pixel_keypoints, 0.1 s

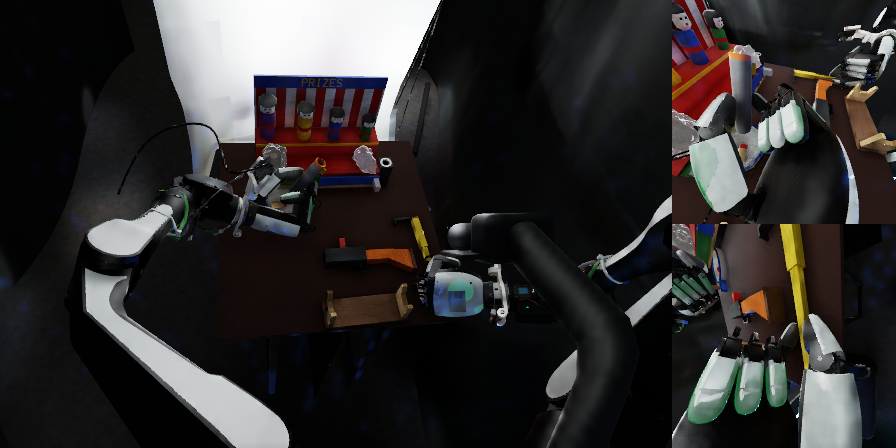R 201 105 911, -17 31 94, 97 -11 21, 10, tips 46 89 66, 47 55 69, 21 76 6, 35 73 -11, 48 72 -25. L -60 -91 893, 37 -62 70, 73 65 19, 20, tips 31 -93 72, 31 -46 74, 20 -73 13, 36 -71 1, 49 -73 -16. Camera 800, 13 -54 -83

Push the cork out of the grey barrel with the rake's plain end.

R622556500592578501601575499t500500500i500500500l500500500 L443486499475437496467427501t500500500i500500500
